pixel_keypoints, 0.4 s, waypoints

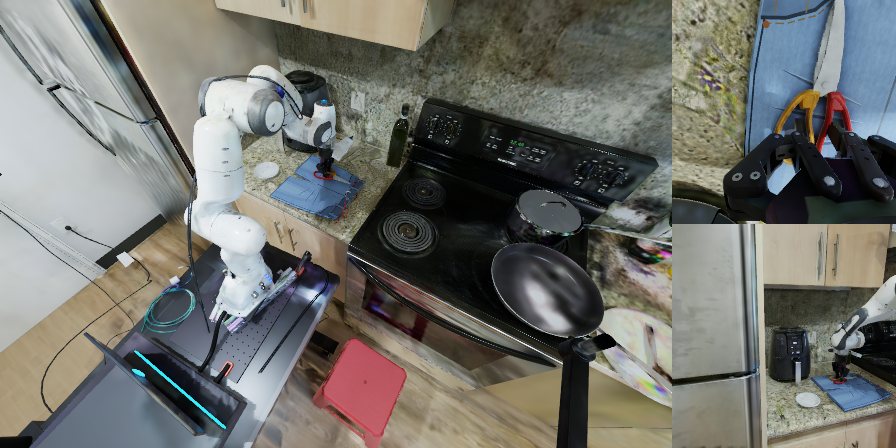R -44 -248 1262, 1 61 79, -48 70 -53, 35. Camera 881, -1 -61 -80

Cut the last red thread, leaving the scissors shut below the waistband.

R490393500495417504487431495
